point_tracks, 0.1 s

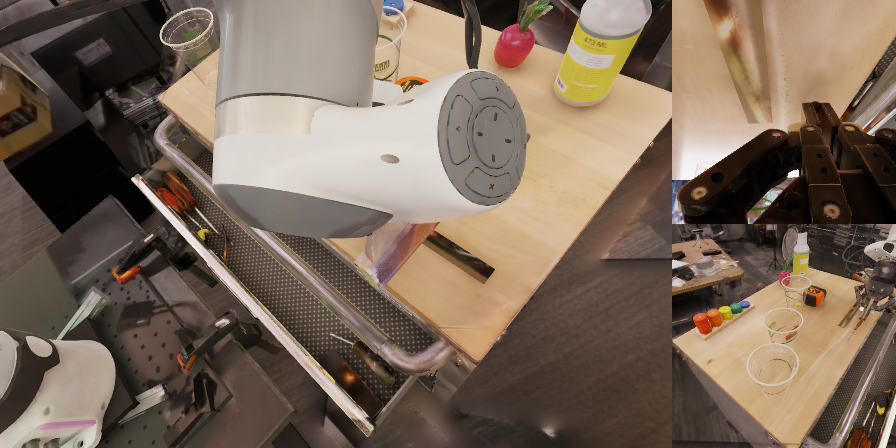R -27 -45 523, -30 0 95, -69 69 -21, 8. Camera 451, -20 -46 -86
0: (344.2, 182.3, 0.408)
1: (323.1, 184.2, 0.526)
2: (308.6, 198.2, 0.520)

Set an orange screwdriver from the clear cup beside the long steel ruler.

0: (342.9, 181.0, 0.405)
1: (321.3, 185.5, 0.522)
2: (310.8, 195.7, 0.518)
